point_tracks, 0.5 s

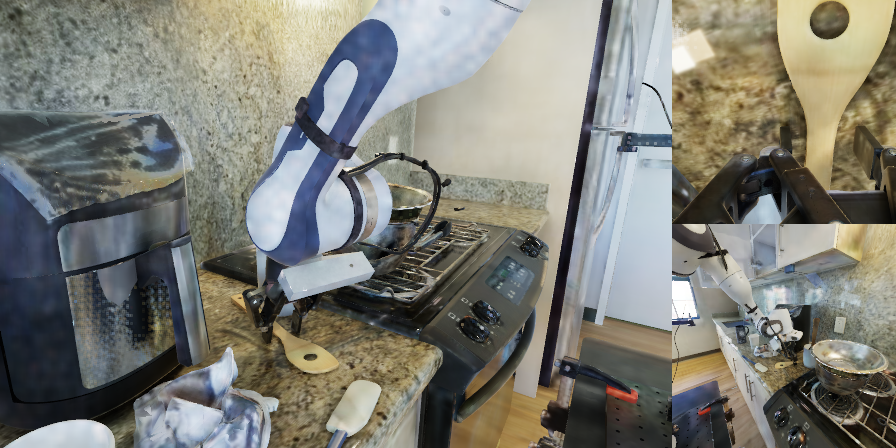R -89 176 676, -16 88 44, -81 14 -57, 50. Camera 355, 2 -97 -25
0: (289.9, 270.0, 0.623)
1: (300.0, 325.0, 0.696)
2: (262.5, 337.1, 0.656)

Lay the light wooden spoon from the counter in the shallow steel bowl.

0: (288.6, 275.3, 0.627)
1: (298.2, 328.3, 0.702)
2: (260.8, 340.7, 0.662)
